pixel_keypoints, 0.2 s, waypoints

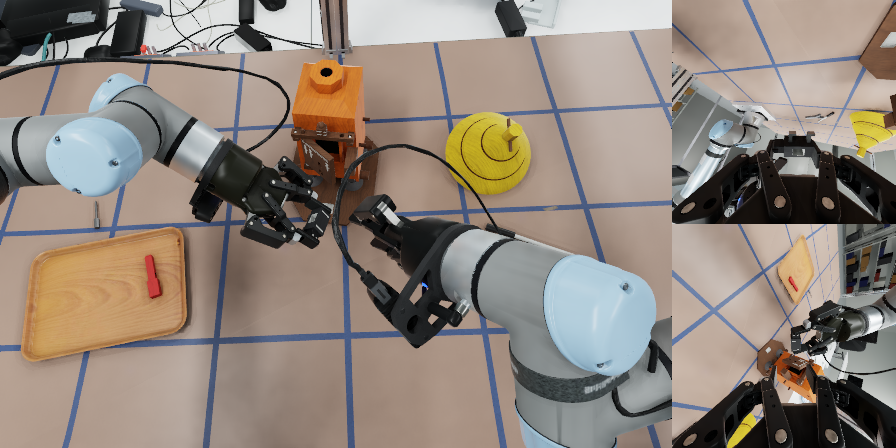R 43 6 571, -48 -19 86, -58 -66 -47, 48. L -26 4 629, 82 51 26, 28 -76 59, 57. Camera 798, -5 -42 -91

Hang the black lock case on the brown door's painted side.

R591540501545531499519484503 L420437490495488473488517510
